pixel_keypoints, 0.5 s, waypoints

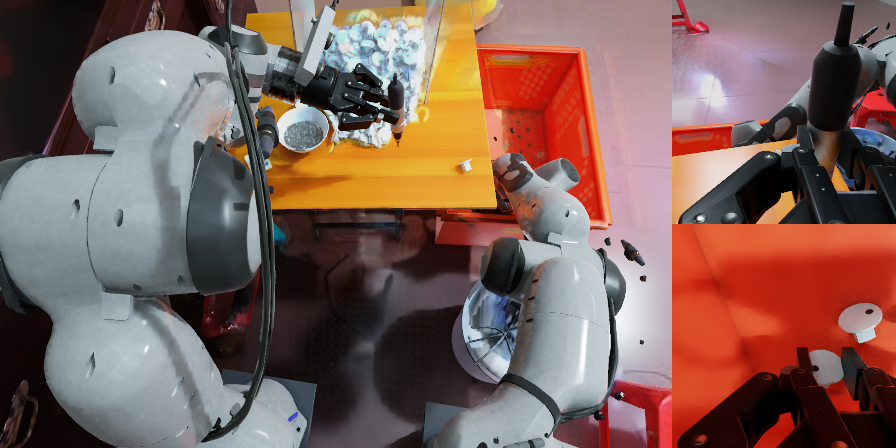R 439 -18 1317, -38 33 86, 83 53 16, 30. L 102 -202 749, 95 29 10, -24 91 -35, 26. Camera 1310, -7 -38 -92

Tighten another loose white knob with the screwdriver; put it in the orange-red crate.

R666470503637489505642495501 L493301500555339506557325494
